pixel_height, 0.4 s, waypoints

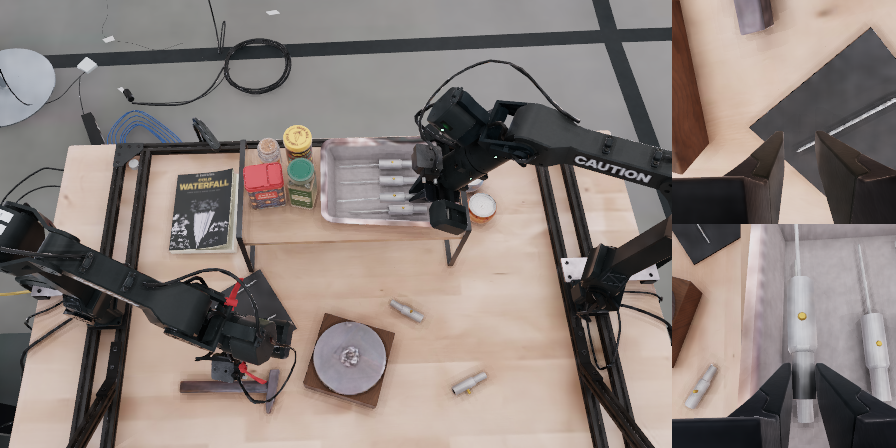R 135 824 432, -54 84 -1, 1 1 100, 12. L -144 981 229, 30 94 14, -94 27 20, 16. Camera 1046, 0 91 42, 100 0 0

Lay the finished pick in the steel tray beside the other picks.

R417182216500499499488 L248327045515577528501
